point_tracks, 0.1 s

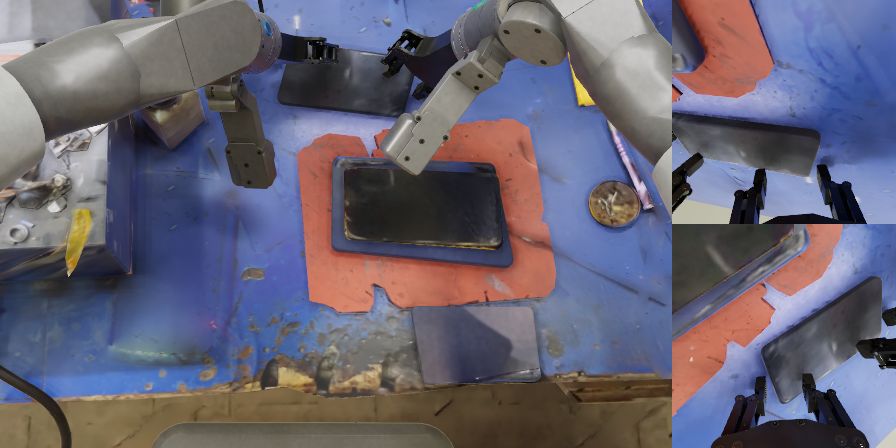R 76 -155 933, -38 7 92, -80 -52 -29, 34. L -37 -181 935, 29 -12 95, -96 -8 28, 49. Camera 875, 3 -27 -96
0: (465.1, 50.5, 0.823)
1: (426.7, 93.7, 0.941)
2: (387.4, 64.8, 0.925)
10: (260.3, 46.2, 0.821)
11: (271.6, 54.0, 0.944)
12: (332.4, 55.3, 0.925)

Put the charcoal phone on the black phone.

0: (466.5, 51.4, 0.824)
1: (428.7, 95.2, 0.942)
2: (389.2, 66.2, 0.927)
10: (260.3, 48.0, 0.822)
11: (270.5, 55.8, 0.946)
12: (332.3, 57.3, 0.926)
